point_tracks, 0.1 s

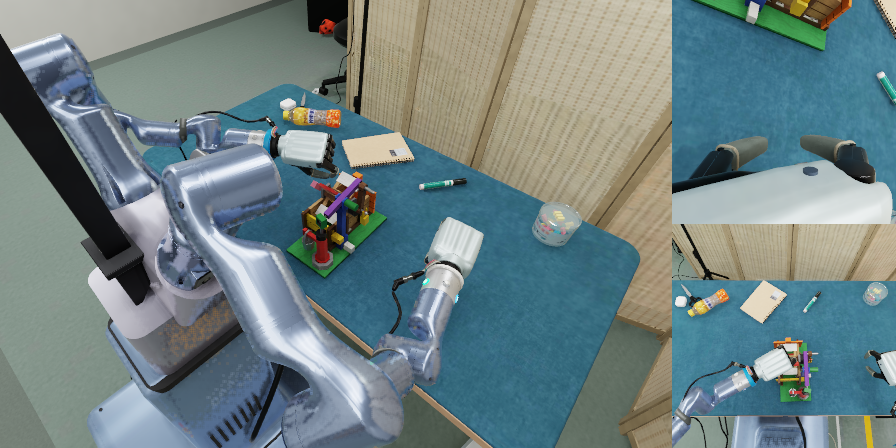R 203 46 795, -16 15 97, 48 -85 21, 28, tips -6 71 133, -4 122 140, -12 86 85, -30 85 81, -49 91 78. L -15 -112 925, 55 54 63, 78 -7 -62, 0, tips -8 85 128, -6 111 137, 5 86 86, 23 87 81, 41 93 79. Camera 780, 0 -68 -73
0: (462.0, 239.8, 0.678)
1: (429.2, 256.5, 0.790)
2: (438.9, 236.4, 0.800)
3: (-0.006, 0.071, 0.133)
4: (-0.004, 0.122, 0.140)
5: (-0.012, 0.086, 0.085)
6: (-0.030, 0.085, 0.081)
7: (-0.049, 0.091, 0.078)
10: (299.3, 144.2, 0.849)
11: (333.1, 177.0, 0.919)
12: (326.7, 178.2, 0.931)
13: (-0.008, 0.085, 0.128)
14: (-0.006, 0.111, 0.137)
15: (0.005, 0.086, 0.086)
16: (0.023, 0.087, 0.081)
17: (0.041, 0.093, 0.079)

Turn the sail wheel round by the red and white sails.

0: (462.1, 239.8, 0.678)
1: (429.0, 257.0, 0.790)
2: (439.2, 236.1, 0.801)
3: (-0.006, 0.072, 0.133)
10: (295.8, 146.4, 0.843)
11: (330.1, 179.2, 0.913)
12: (323.7, 180.5, 0.925)
14: (-0.006, 0.110, 0.137)
